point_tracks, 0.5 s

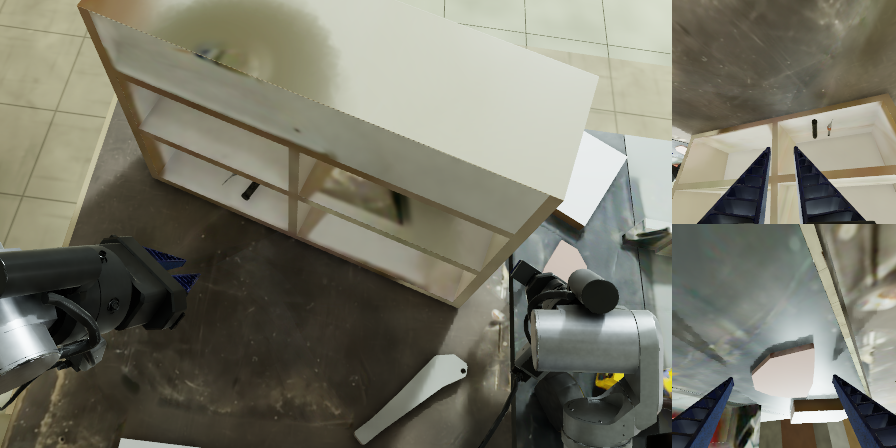R 340 108 875, 21 1 98, -81 -56 18, 99. L -187 59 711, 29 1 96, -74 -64 23, 25. Camera 829, 8 -41 -91
0: (573.1, 304.3, 0.757)
1: (592.2, 317.4, 0.864)
2: (524.2, 271.8, 0.885)
10: (124.0, 279.6, 0.596)
11: (173.7, 259.6, 0.716)
12: (198.2, 283.3, 0.706)

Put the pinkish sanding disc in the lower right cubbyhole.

0: (572.3, 304.2, 0.764)
1: (591.5, 317.0, 0.871)
2: (524.2, 272.2, 0.892)
10: (124.0, 279.7, 0.596)
11: (173.5, 259.4, 0.717)
12: (198.4, 283.6, 0.706)
